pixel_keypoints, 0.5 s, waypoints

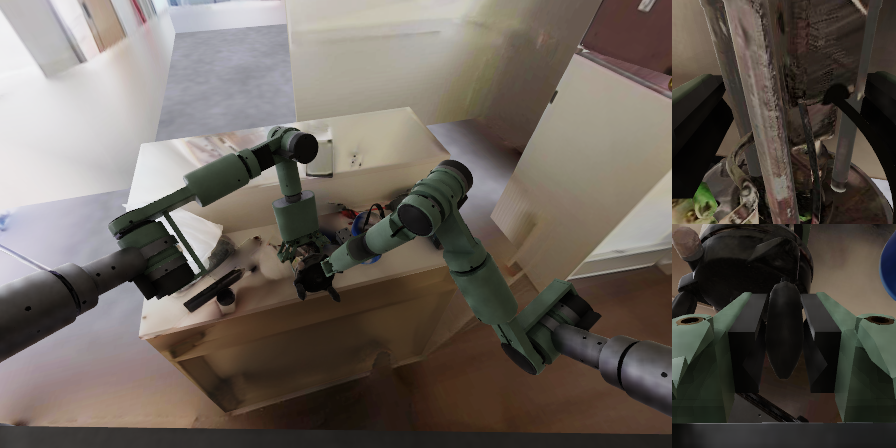R 2 91 708, -31 30 90, 85 -32 41, 17. L -75 103 833, 12 83 54, 88 -34 34, 58. Base. Head 0 48. Camera 709, 0 -67 -74

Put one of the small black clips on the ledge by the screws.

R534467481507496490514490481 L463502500478555492465563509 B500500500
